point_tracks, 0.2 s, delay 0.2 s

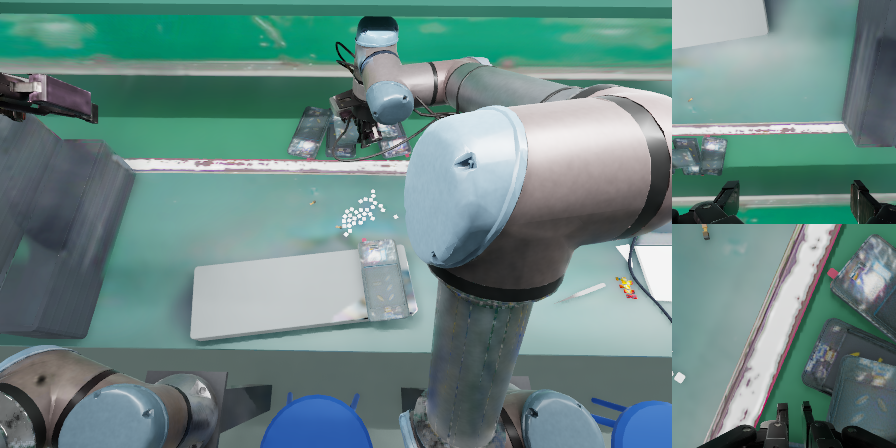R 73 -218 883, 0 42 91, -37 -84 39, 13. L -356 -143 433, 0 -6 100, -100 -4 0, 88. Camera 764, 0 -42 -91
0: (367.9, 107.4, 0.774)
1: (366.5, 145.7, 0.876)
2: (361.4, 136.2, 0.889)
10: (-46.4, 78.3, 0.313)
11: (18.0, 111.6, 0.433)
12: (101.4, 115.1, 0.433)

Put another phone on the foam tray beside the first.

0: (367.6, 80.0, 0.844)
1: (365.0, 118.8, 0.946)
2: (363.0, 109.8, 0.960)
